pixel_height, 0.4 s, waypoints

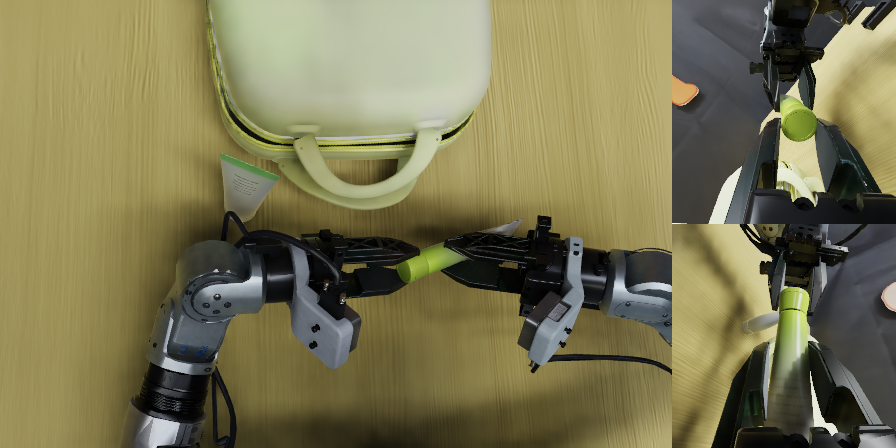R 234 650 131, -94 28 17, -16 -84 52, 27. L 186 647 120, 99 8 11, 0 81 -58, 25. Camera 841, 18 96 23, 98 -19 0

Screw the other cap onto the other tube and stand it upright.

R455255193500501501473 L407268194509490489475
